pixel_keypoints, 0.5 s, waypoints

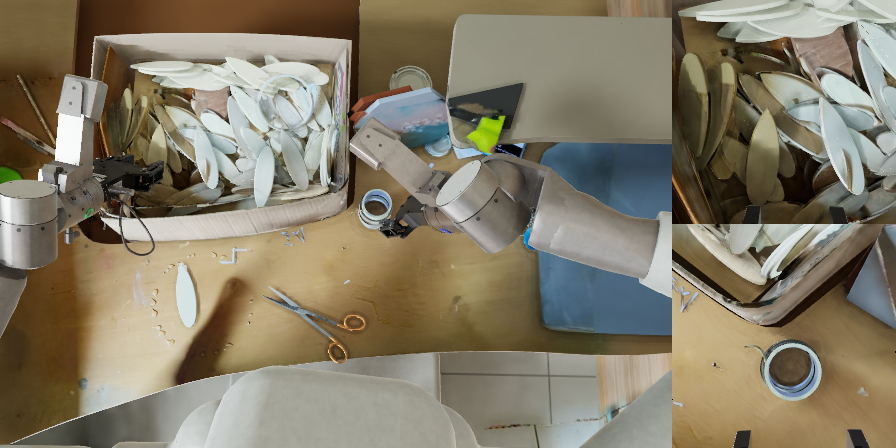R 94 -22 978, -26 0 97, 66 -73 17, 57. L -278 -85 979, 26 -32 91, 96 21 -20, 41. Camera 1080, 0 -23 -97

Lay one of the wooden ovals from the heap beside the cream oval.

R598475500547509499583446500 L353424533386404543349413532
